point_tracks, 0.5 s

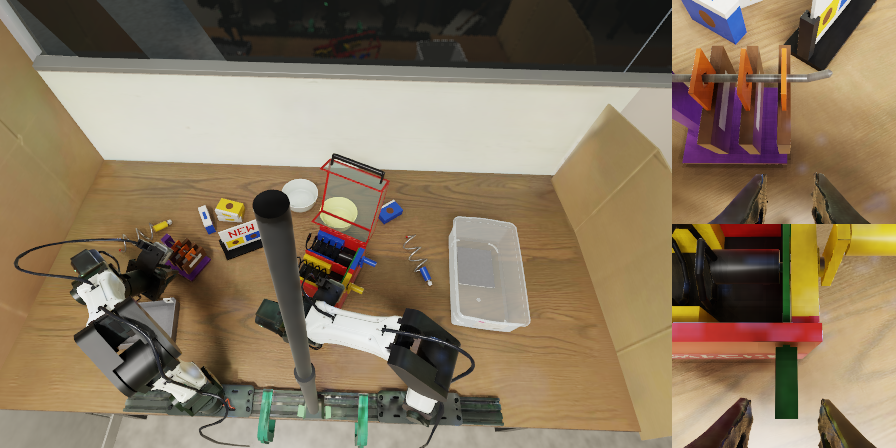R -25 220 925, 23 1 97, 90 39 -22, 33. L -432 125 962, 34 -13 93, 87 42 -25, 24. Camera 1008, 2 -54 -84
0: (311.6, 323.7, 0.809)
1: (316.5, 306.8, 0.931)
2: (335.4, 316.2, 0.919)
10: (131.2, 284.9, 0.850)
11: (176.8, 275.6, 0.956)
12: (164.2, 267.9, 0.967)

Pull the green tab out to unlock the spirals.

0: (314.4, 321.7, 0.828)
1: (318.7, 305.6, 0.950)
2: (337.6, 314.5, 0.938)
10: (131.2, 284.9, 0.850)
11: (176.9, 275.7, 0.956)
12: (164.2, 267.9, 0.967)
